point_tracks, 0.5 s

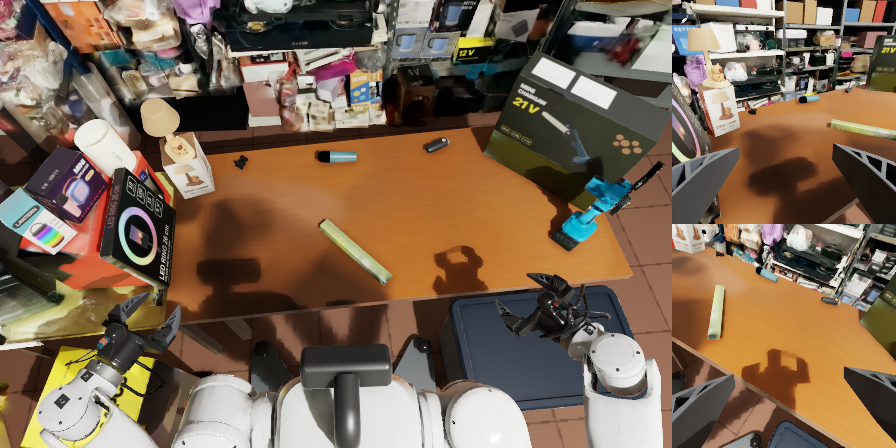R 409 153 942, -36 -40 84, 78 -62 4, 89. L -395 180 935, 37 -67 64, 93 32 -20, 90. Camera 1153, -2 -47 -88
0: (559.5, 323.4, 0.841)
1: (497.8, 306.6, 0.939)
2: (534.8, 276.4, 0.944)
10: (123.8, 349.9, 0.858)
11: (181.7, 312.5, 0.924)
12: (140.7, 295.1, 0.946)

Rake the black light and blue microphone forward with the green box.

0: (529.5, 312.9, 0.887)
1: (477.1, 304.9, 0.993)
2: (493.2, 266.1, 0.967)
